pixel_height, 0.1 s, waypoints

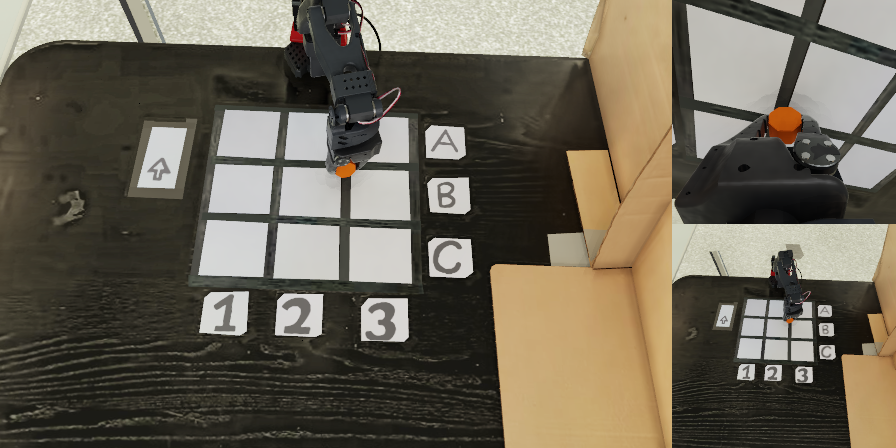R 39 773 566, -3 98 18, -97 2 -24, 28. Camera 803, 3 85 52, 100 -3 0

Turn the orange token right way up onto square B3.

R363173031437492482487
